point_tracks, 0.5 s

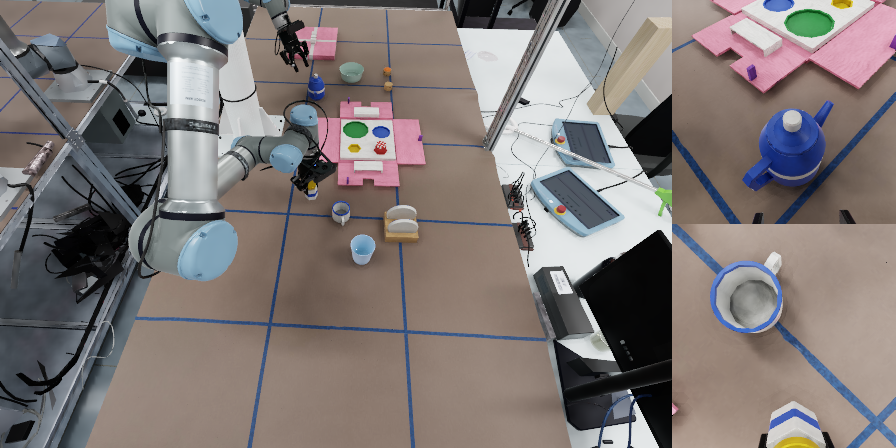R -89 -125 1200, 0 56 83, -75 54 -37, 41. L -156 -717 1573, 40 81 44, -72 57 -39, 59. Camera 1004, 0 -56 -83
0: (308.4, 164.2, 1.101)
1: (317.5, 183.9, 1.212)
2: (303.8, 192.8, 1.189)
10: (289.9, 40.4, 1.520)
11: (295.3, 71.1, 1.558)
12: (308.4, 64.3, 1.588)

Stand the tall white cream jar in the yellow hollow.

0: (341.1, 123.0, 1.185)
1: (343.1, 147.9, 1.287)
2: (338.3, 150.0, 1.281)
10: (289.9, 40.4, 1.520)
11: (295.3, 71.0, 1.558)
12: (308.3, 64.4, 1.588)
